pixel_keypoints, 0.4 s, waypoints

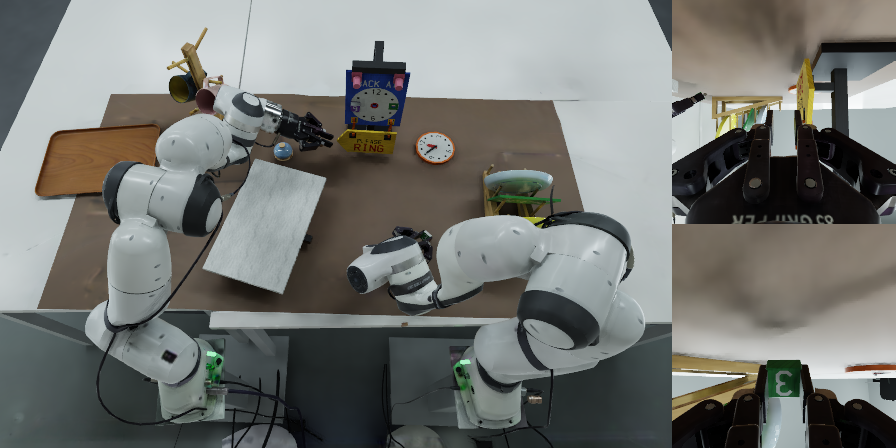R 259 38 1219, 62 -26 74, -68 -65 34, 25. L -22 -256 1280, 88 27 39, 8 -90 43, 24. Camera 1145, 0 -44 -90

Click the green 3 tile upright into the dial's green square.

R562487470579446462572441452 L457355500493369499492382502
